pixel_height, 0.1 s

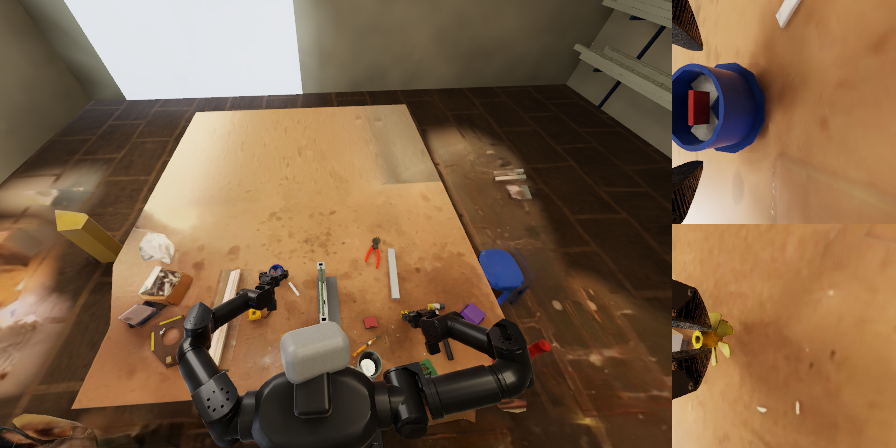R 335 1252 445, -12 88 45, -96 1 -27, 15. L -336 1260 687, -7 67 74, -99 1 -10, 91. Camera 1307, 0 78 63, 100 1 0

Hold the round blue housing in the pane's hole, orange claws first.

R407314063501500500490 L276271038500500500497
